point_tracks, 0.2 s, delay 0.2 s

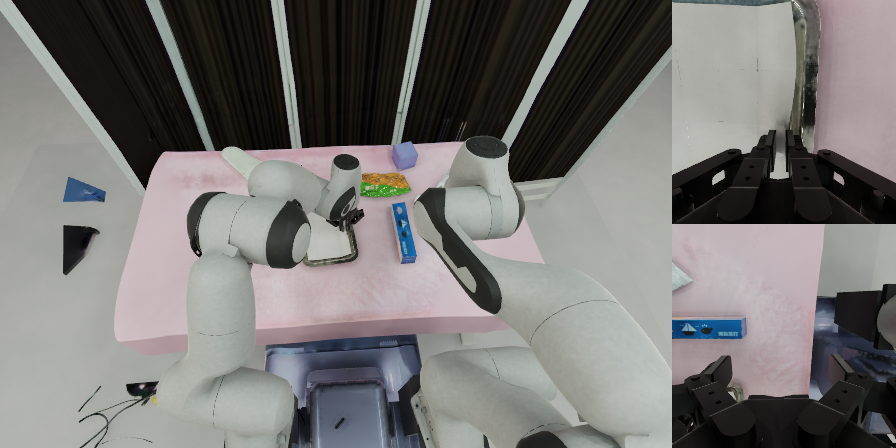R 265 42 903, 2 54 84, 10 84 -54, 85. L 29 9 1246, 0 53 84, 99 -13 8, 9. Camera 1101, -1 -53 -85
0: (455.4, 213.8, 0.802)
1: (437.7, 223.3, 0.932)
2: (448.5, 259.9, 0.875)
10: (345.1, 206.6, 1.145)
11: (348.6, 226.2, 1.247)
12: (340.3, 227.3, 1.245)

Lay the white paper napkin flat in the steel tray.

10: (345.1, 206.6, 1.145)
11: (351.1, 225.9, 1.248)
12: (337.8, 227.7, 1.244)
